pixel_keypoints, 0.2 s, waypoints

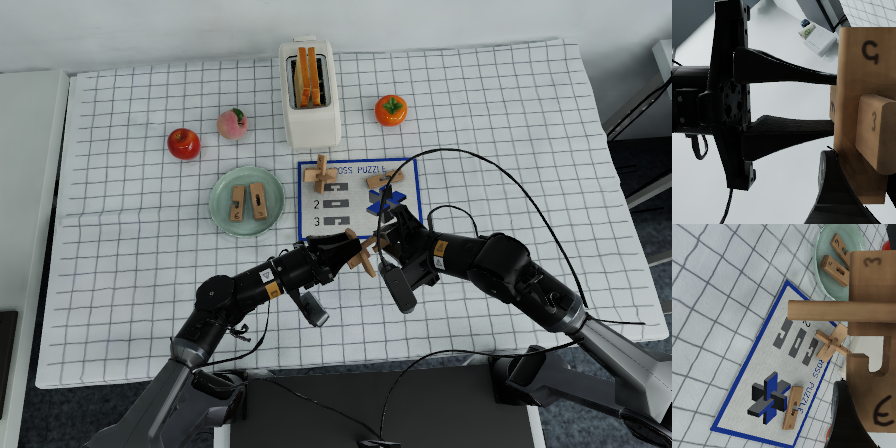R 84 26 709, -53 -13 84, -44 -80 -40, 28. L 23 31 698, 88 -41 23, -35 -27 90, 28. Camera 974, -1 -31 -95

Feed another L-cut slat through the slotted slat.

R600541501550528492545514508 L447576500511525482516530518
